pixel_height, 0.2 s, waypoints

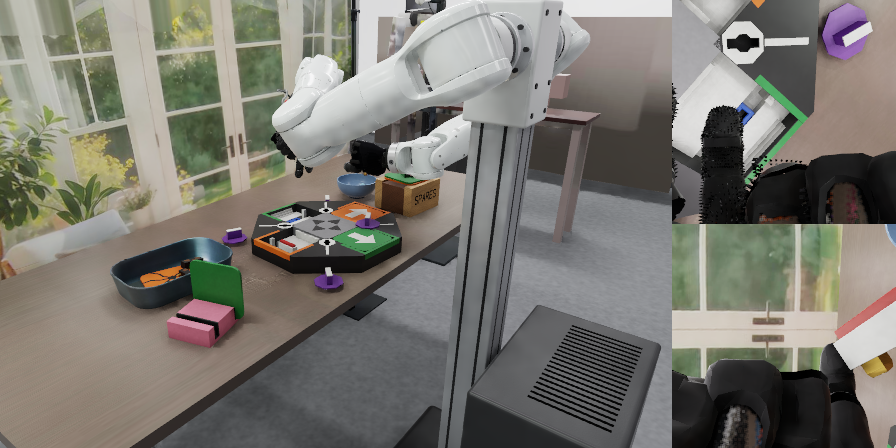R 74 393 1409, -7 54 84, 96 28 -10, 47, tips -19 -122 199, -4 -171 195, 0 -131 118, 8 -123 102, 20 -127 101. L -83 362 1231, 22 87 -45, -65 47 60, 25, tips -29 142 190, -13 165 183, -19 132 96, -3 134 89, 8 132 78. Camera 550, 0 38 92, 100 0 0

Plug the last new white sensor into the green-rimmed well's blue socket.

R352170157513482500453t500500500i500500500r500500500l500500500 L303172187500501500501m500500500
